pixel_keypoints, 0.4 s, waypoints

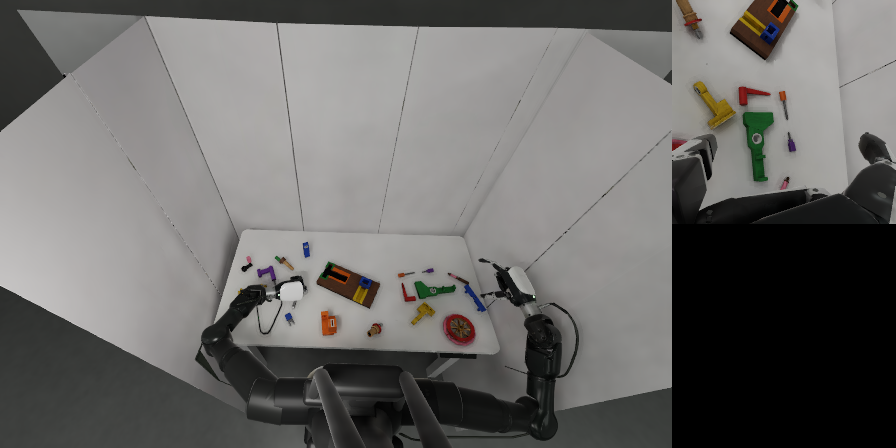R 502 189 967, -62 10 78, 3 -99 15, 104, tips -14 86 177, -11 216 174, -9 119 108, -35 125 113, -59 129 105. L -169 287 1287, 13 -10 99, 98 16 -11, 38, tips 9 119 182, 8 180 180, 12 121 112, 39 124 115, 64 129 106. Camera 1200, 1 -64 -77

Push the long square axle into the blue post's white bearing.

R683584499645609500643555500 L456606503469594504458591502
